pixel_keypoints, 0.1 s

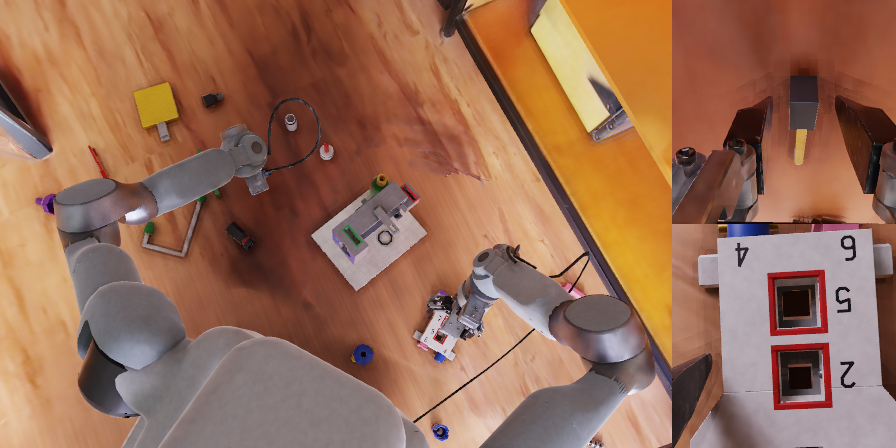R 265 250 1388, -20 51 84, -85 -51 11, 97. L -231 -177 1477, -13 -11 99, -91 40 -7, 34. Camera 1427, 0 -21 -98

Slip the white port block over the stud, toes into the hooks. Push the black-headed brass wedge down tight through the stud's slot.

R627627504628672504588637503 L410398505403403505419392504
